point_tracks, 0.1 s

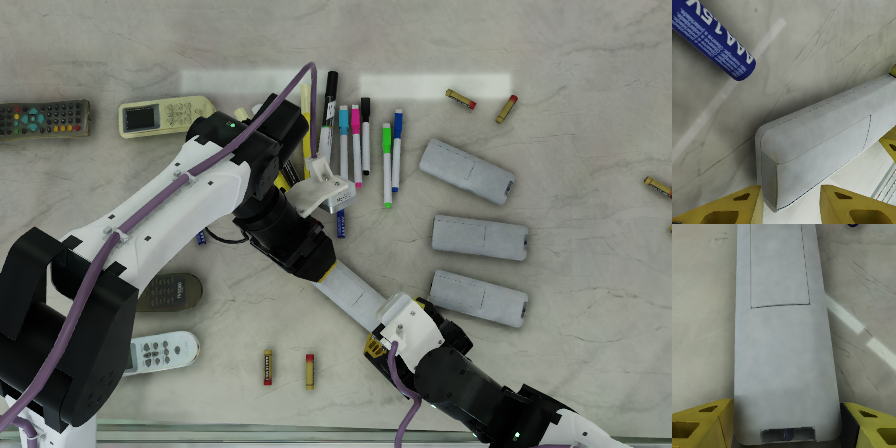R 69 129 823, -52 -38 76, 70 -71 12, 45. L -26 53 821, 46 57 68, 61 35 -71, 24. Camera 847, -1 -20 -98
0: (453.8, 380.5, 0.731)
1: (372.8, 345.3, 0.819)
2: (408.3, 307.8, 0.827)
10: (263.6, 210.1, 0.740)
11: (325.4, 273.5, 0.805)
12: (305.1, 259.6, 0.837)

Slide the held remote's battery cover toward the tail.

0: (453.8, 380.5, 0.731)
1: (375.6, 342.3, 0.819)
2: (405.6, 310.7, 0.826)
10: (264.8, 215.0, 0.760)
11: (325.5, 274.1, 0.828)
12: (305.8, 260.7, 0.858)
